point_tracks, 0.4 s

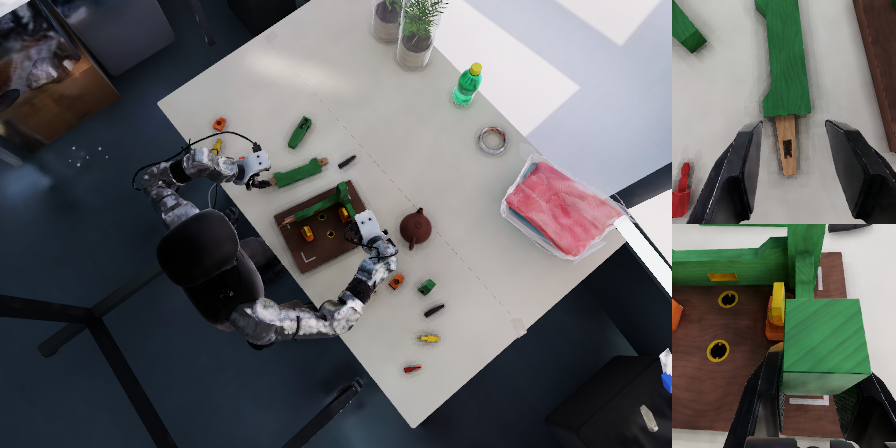R 61 -3 1246, -36 -52 77, 89 -44 11, 26. L -188 -131 1272, 60 2 80, 31 91 -26, 42. Camera 1257, -1 -26 -97
0: (377.3, 247.6, 1.153)
1: (351.0, 226.6, 1.243)
2: (366.0, 219.2, 1.248)
10: (234.8, 172.2, 1.176)
11: (271.6, 186.9, 1.264)
12: (265.5, 167.1, 1.280)

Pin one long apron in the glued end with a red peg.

0: (377.3, 247.7, 1.153)
1: (355.3, 224.5, 1.245)
2: (361.8, 221.3, 1.247)
10: (202.4, 150.2, 1.178)
11: (238.7, 169.3, 1.270)
12: (234.4, 149.2, 1.285)
